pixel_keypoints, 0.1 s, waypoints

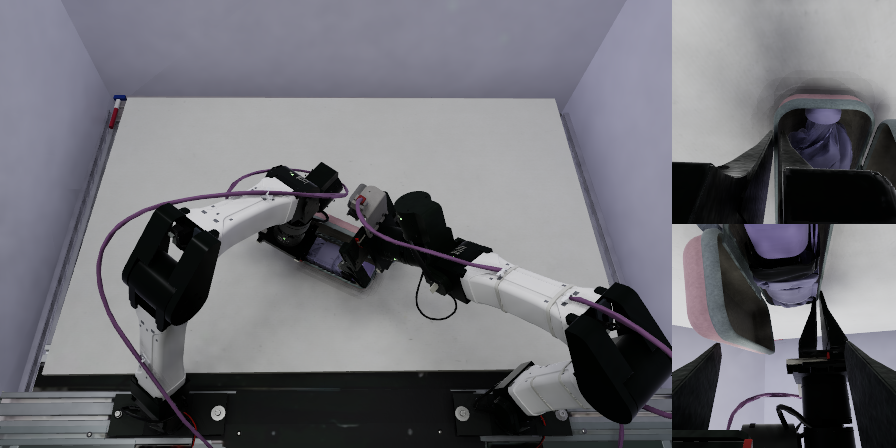R 36 42 938, -73 -15 67, -55 72 -43, 92. L -77 65 1016, -22 36 91, 45 -79 42, 4. Camera 942, 2 -52 -86

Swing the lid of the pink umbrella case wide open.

R573539477532478469499552468 L472518500464541498460553501
